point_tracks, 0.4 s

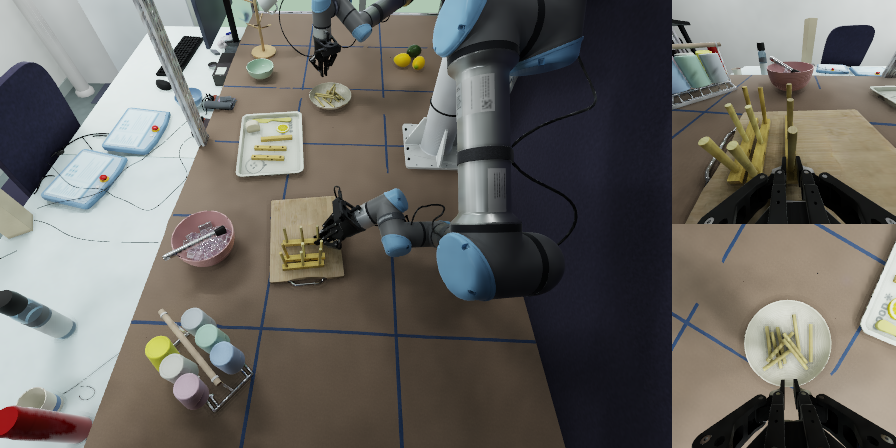R -57 -698 1586, 1 57 82, -88 39 -26, 16. L -61 53 1153, -79 39 46, -7 -82 57, 18. Camera 1015, -1 -57 -82
0: (322.8, 47.7, 1.487)
1: (327.3, 72.3, 1.591)
2: (320.3, 74.5, 1.581)
10: (346.8, 225.8, 1.097)
11: (317.7, 235.0, 1.164)
12: (318.2, 244.5, 1.142)

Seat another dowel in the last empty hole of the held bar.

0: (322.7, 47.7, 1.487)
1: (327.2, 72.3, 1.591)
2: (320.3, 74.5, 1.581)
10: (346.8, 227.4, 1.103)
11: (318.0, 238.7, 1.165)
12: (318.3, 243.7, 1.153)
